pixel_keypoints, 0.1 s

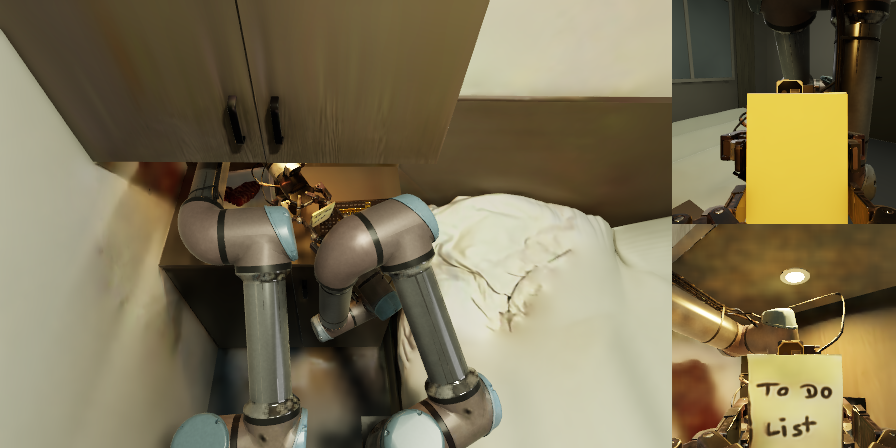R -38 -18 1102, -59 -77 25, 79 -48 37, 88. L -46 -8 1130, 58 78 -24, -80 48 -37, 79. Camera 1088, 2 -57 -82

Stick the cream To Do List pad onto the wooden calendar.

R512540499471503499502476499 L461448500476503507492489494
